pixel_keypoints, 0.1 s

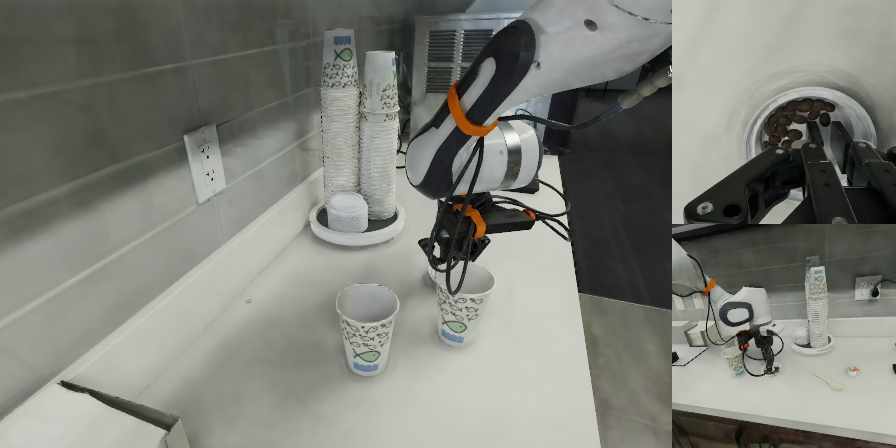R 217 100 766, 3 88 48, -98 11 -15, 11. Camera 475, -4 -88 -47

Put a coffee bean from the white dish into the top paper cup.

R618493501619572505603579496
